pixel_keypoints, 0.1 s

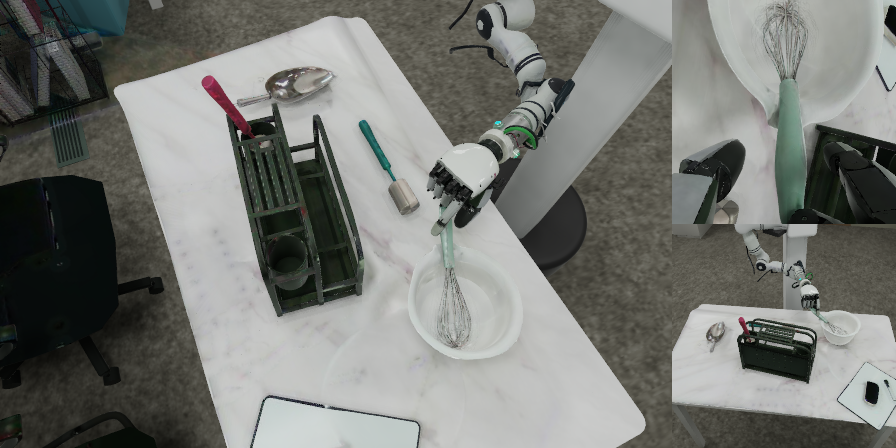R 210 1 877, -31 79 53, -71 18 -68, 60, tips 24 47 166, 22 132 176, 2 86 100, -18 84 90, -36 85 87. Camera 941, 0 -45 -89

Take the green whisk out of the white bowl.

R640422502621497500599509505t500500500i500500500
